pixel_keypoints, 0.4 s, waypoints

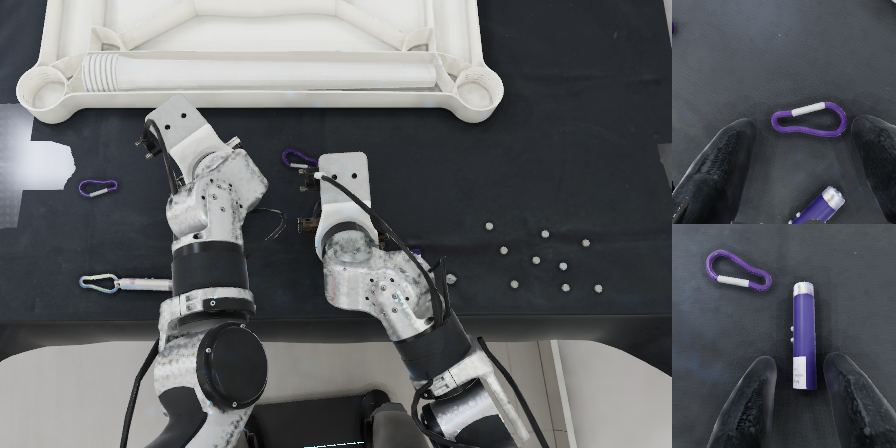R 2 -21 735, -9 -40 91, 99 -9 5, 26. L -157 -61 733, -34 -12 93, 76 -61 20, 57. Camera 719, 3 -26 -96

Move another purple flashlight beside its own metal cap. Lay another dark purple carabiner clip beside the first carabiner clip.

R513538513482475511524470511 L388433509399395509345454508
